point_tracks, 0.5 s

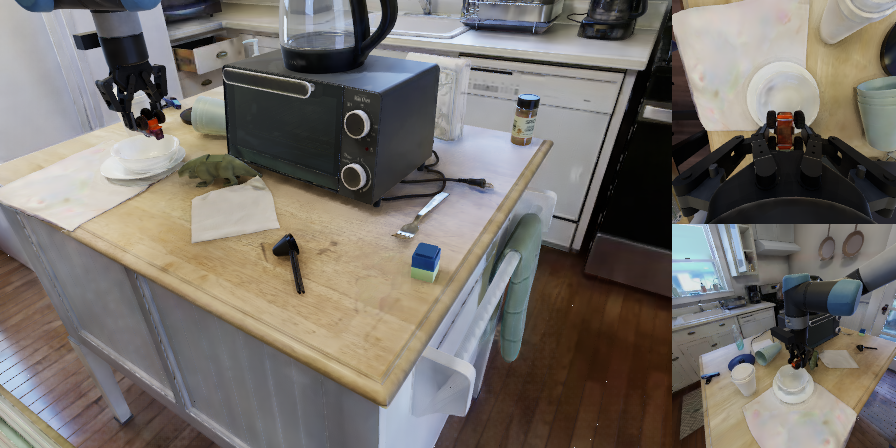R -379 -210 877, 3 83 55, 55 -48 69, 50. Camera 411, -4 -83 -55
0: (126.3, 54.1, 0.811)
1: (128.7, 123.3, 0.853)
2: (158.7, 112.3, 0.901)

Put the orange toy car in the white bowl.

0: (126.1, 57.2, 0.820)
1: (137.3, 122.3, 0.875)
2: (150.0, 117.5, 0.896)
